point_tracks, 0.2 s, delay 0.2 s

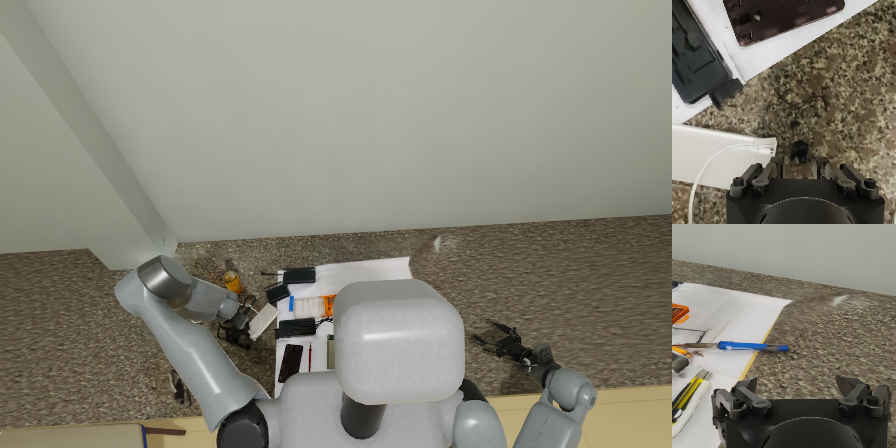R 496 354 1112, -30 -19 93, 91 -35 23, 89. L -336 442 1235, 9 67 73, -44 69 -58, 31. Camera 1248, -3 -65 -76
0: (513.3, 349.2, 1.000)
1: (471.1, 336.9, 1.100)
2: (497.6, 323.2, 1.125)
10: (235.4, 328.6, 1.147)
11: (241.2, 349.2, 1.220)
12: (249.5, 336.9, 1.250)

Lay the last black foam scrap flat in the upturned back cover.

10: (234.8, 330.0, 1.159)
11: (240.5, 350.4, 1.232)
12: (248.8, 338.1, 1.261)
